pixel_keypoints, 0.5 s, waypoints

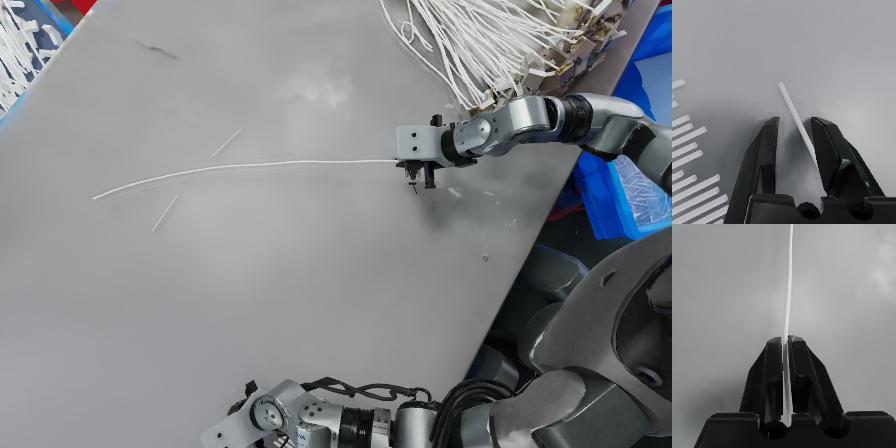R 112 -107 730, -59 10 80, -3 -99 10, 3. L -164 328 709, -56 45 69, -49 -85 16, 25. Camera 773, 0 -21 -98

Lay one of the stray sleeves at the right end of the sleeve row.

R622381500565415500565399500 L435770524397772519408804520
